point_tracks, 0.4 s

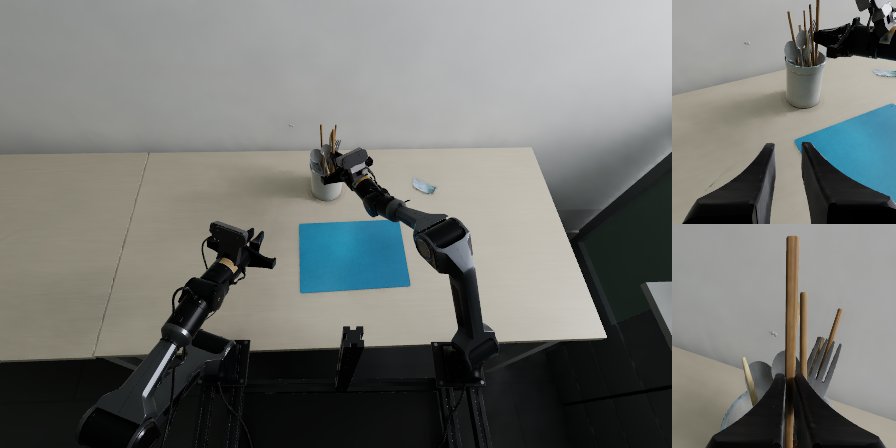R -3 -200 1108, -51 -67 54, 86 -40 32, 5. L -194 27 907, 30 -52 80, 94 30 -15, 19. Camera 1046, 2 -51 -86
0: (356.9, 181.0, 1.044)
1: (331.2, 157.6, 1.104)
2: (338.7, 154.7, 1.112)
10: (229.6, 265.8, 0.812)
11: (263.0, 237.8, 0.904)
12: (248.4, 232.9, 0.910)

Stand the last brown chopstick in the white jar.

0: (357.7, 181.6, 1.048)
1: (333.1, 157.7, 1.109)
2: (339.0, 155.4, 1.115)
10: (229.7, 265.8, 0.812)
11: (263.0, 237.8, 0.904)
12: (248.4, 232.9, 0.910)
